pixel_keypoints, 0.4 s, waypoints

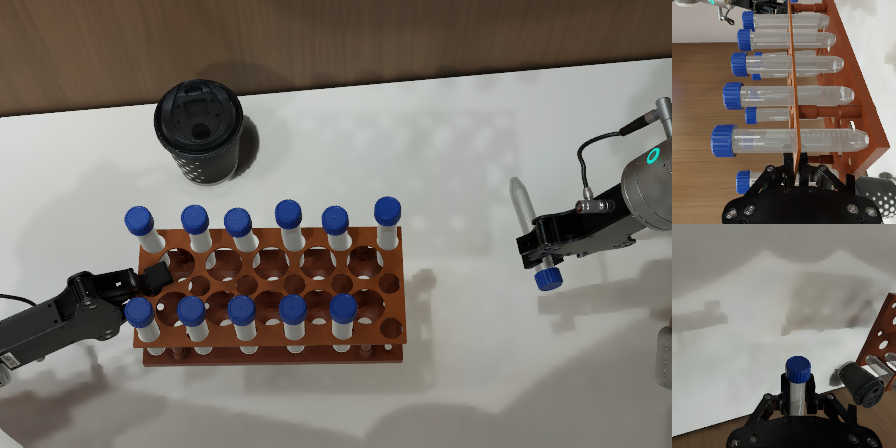R 173 25 847, -41 34 85, -90 3 -44, 13. L -145 46 828, 90 -40 19, -1 42 91, 4. Camera 970, 0 -42 -91

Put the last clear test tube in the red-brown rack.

R808476476689562453672548457 L183676500325590498321576502
